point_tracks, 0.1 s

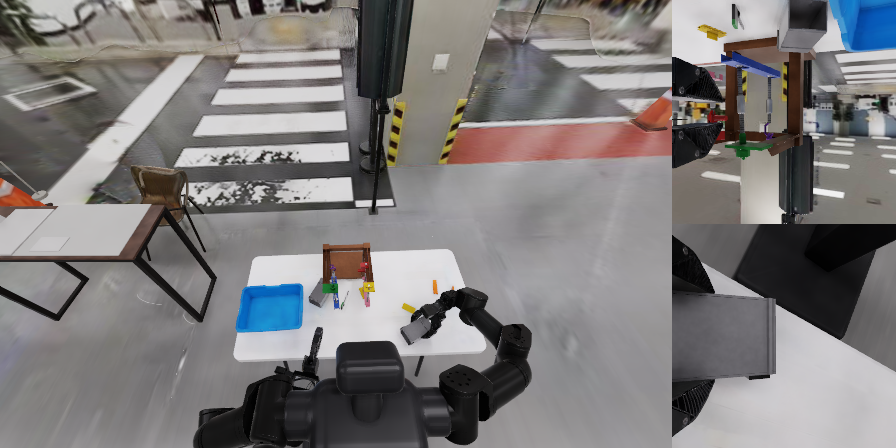R 383 494 1277, -41 74 53, -44 -67 59, 72. L -70 454 1154, 22 -74 63, -4 -65 -76, 18. Camera 1376, -3 -65 -76
0: (433.2, 314.9, 1.214)
1: (424.0, 338.5, 1.250)
2: (411.7, 320.8, 1.304)
10: (311.7, 361.4, 1.079)
11: (319.1, 329.7, 1.140)
12: (319.9, 332.8, 1.169)

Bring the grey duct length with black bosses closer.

0: (432.6, 316.3, 1.214)
1: (421.6, 336.4, 1.259)
2: (414.0, 326.8, 1.289)
10: (311.7, 361.4, 1.079)
11: (319.1, 329.7, 1.140)
12: (319.9, 332.9, 1.169)
